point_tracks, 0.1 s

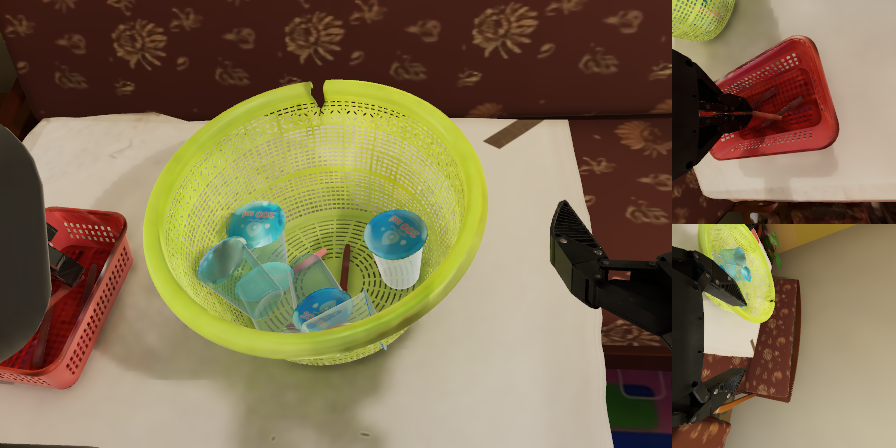R 224 -30 523, -12 -55 82, 98 -21 1, 108. L -329 63 854, 14 40 91, -90 -33 29, 5. Camera 698, -12 -62 -77
0: (726.1, 283.7, 0.424)
1: (550.2, 202.3, 0.523)
2: (715.4, 167.3, 0.524)
10: (15.0, 237.8, 0.746)
11: (61.8, 271.2, 0.858)
12: (77.9, 278.4, 0.851)

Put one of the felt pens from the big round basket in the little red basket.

10: (13.9, 236.6, 0.743)
11: (47.9, 264.8, 0.861)
12: (89.8, 282.9, 0.843)
